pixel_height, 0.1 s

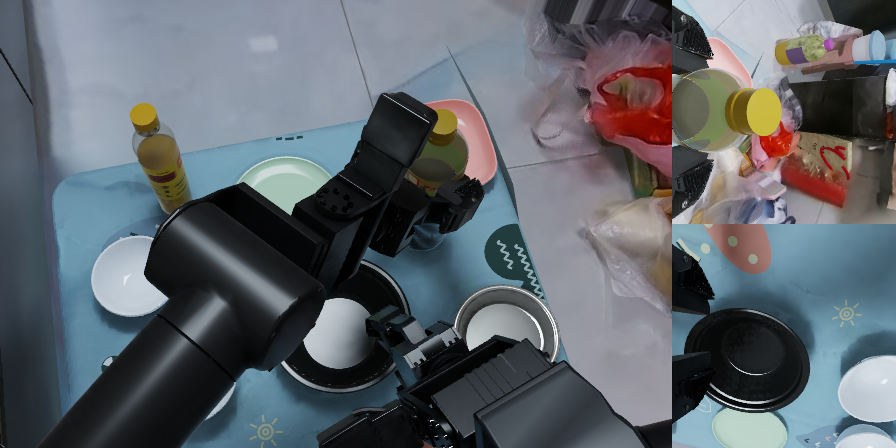R 59 826 234, -24 89 38, -46 -45 77, 34. L 105 755 422, 49 57 65, 80 -1 -60, 56. Camera 921, 0 91 42, 100 0 0

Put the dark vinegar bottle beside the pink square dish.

R391363095501499500501 L437166161500501501459
